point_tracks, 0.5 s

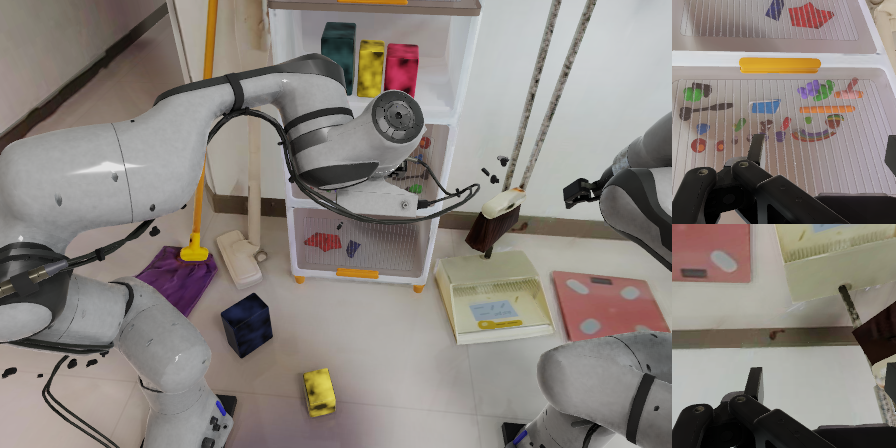R 529 -37 941, 4 32 95, -100 -6 6, 89. L 47 -100 896, -9 10 99, -99 -7 -8, 89. Camera 1002, 1 -75 -66
0: (622.3, 182.8, 0.827)
1: (616.6, 207.6, 0.938)
2: (563.1, 204.6, 0.944)
10: (369.5, 159.4, 0.777)
11: (332.3, 171.6, 0.892)
12: (386.6, 175.9, 0.901)

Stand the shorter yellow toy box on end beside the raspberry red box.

0: (622.4, 182.9, 0.827)
1: (616.7, 207.6, 0.938)
2: (563.0, 204.6, 0.944)
10: (360.1, 193.7, 0.790)
11: (321.2, 212.4, 0.897)
12: (374.5, 215.4, 0.912)
